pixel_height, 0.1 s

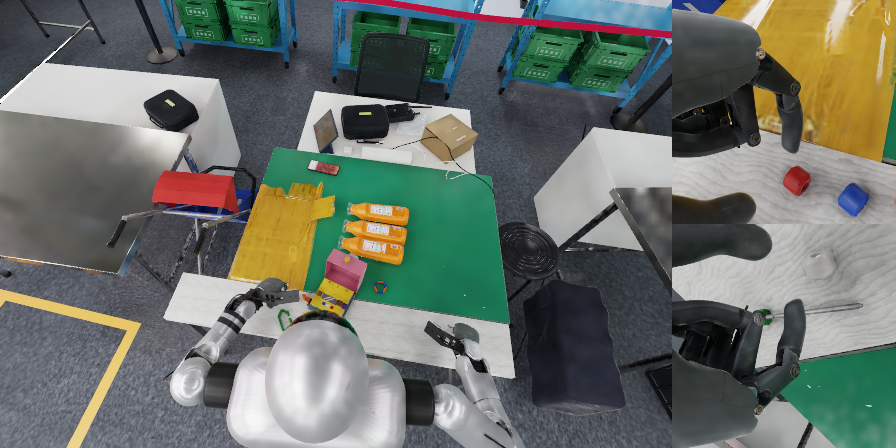R 483 1292 327, 4 99 13, 26 -14 95, 31, tips 17 102 120, 8 131 139, -4 97 79, -24 102 82, -45 98 76. L -178 1288 486, 37 93 3, -46 21 -86, 35, tips 0 -99 123, -5 -133 142, -11 -95 78, -31 -98 78, -52 -94 71. Camera 1341, 2 84 54, 100 -3 0

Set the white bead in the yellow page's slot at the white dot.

R453338044500505500504t500501499i500500500r500500500 L283296053500500500504i500501500
